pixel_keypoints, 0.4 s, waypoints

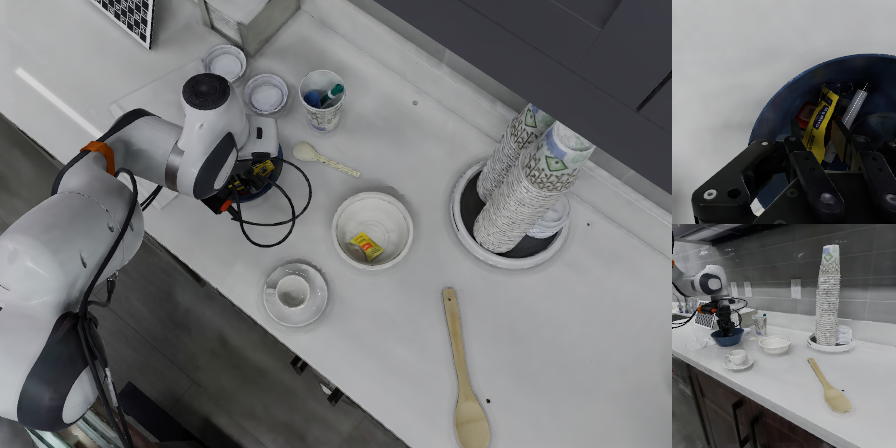R -182 -85 1227, 1 31 95, -74 -63 22, 34. Camera 1192, 0 -31 -95

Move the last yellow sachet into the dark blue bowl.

R396382456415435460398410460
